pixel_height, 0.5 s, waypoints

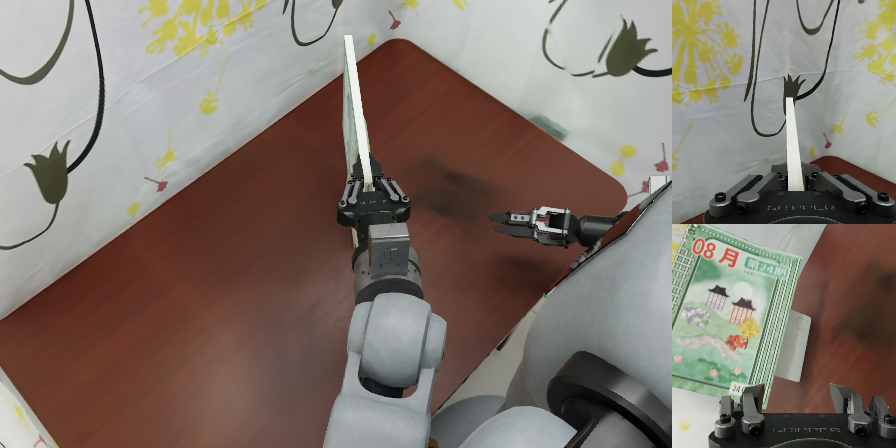R 255 848 520, -91 29 29, 37 90 24, 60. L 39 683 521, -8 22 97, 100 0 8, 13. Camera 953, 0 85 52, 100 0 0

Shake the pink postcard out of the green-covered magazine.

R497222105500500500501 L366156275501500501487
